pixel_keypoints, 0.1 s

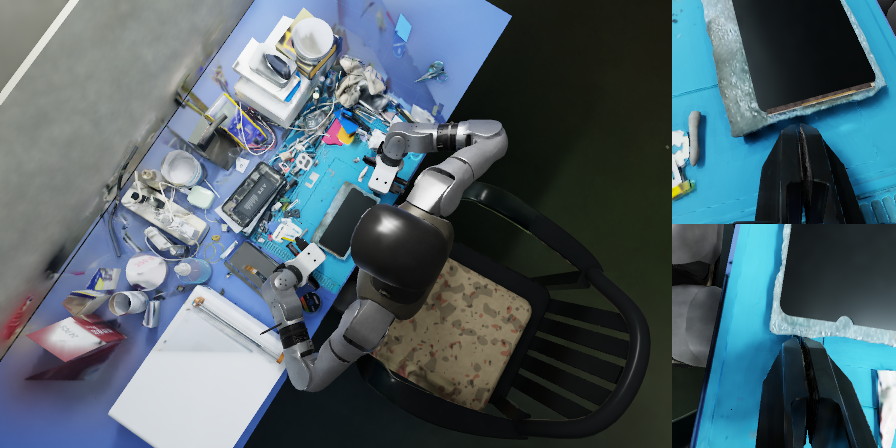R 102 -77 1231, -24 65 72, -92 -40 5, 0. L -37 69 1213, 51 -40 76, 68 73 -7, 0. Camera 1228, 1 -11 -99

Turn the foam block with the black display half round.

R561402500548460499540455499 L459577501490548501484539501
